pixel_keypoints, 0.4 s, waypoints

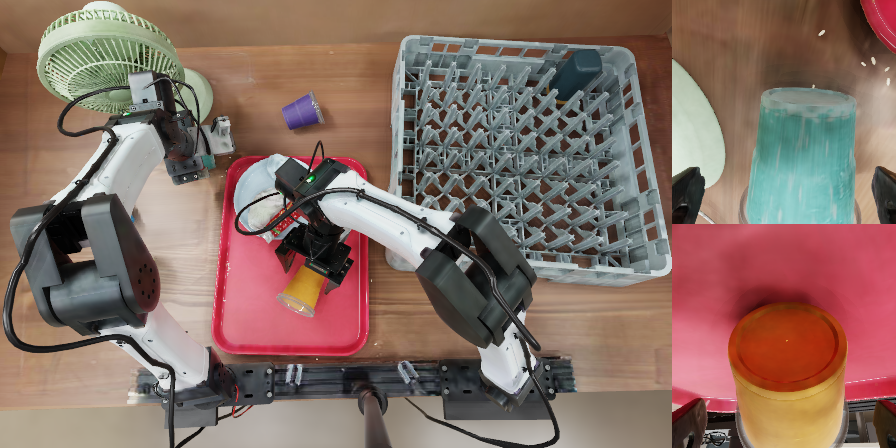R -51 98 721, -26 71 66, 88 45 -14, 79. L -295 -148 795, -9 -7 99, 25 96 9, 84. Camera 783, -1 -30 -96

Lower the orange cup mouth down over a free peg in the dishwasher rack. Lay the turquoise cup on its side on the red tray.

R487517548455569538495598541 L346389554370432543357371549
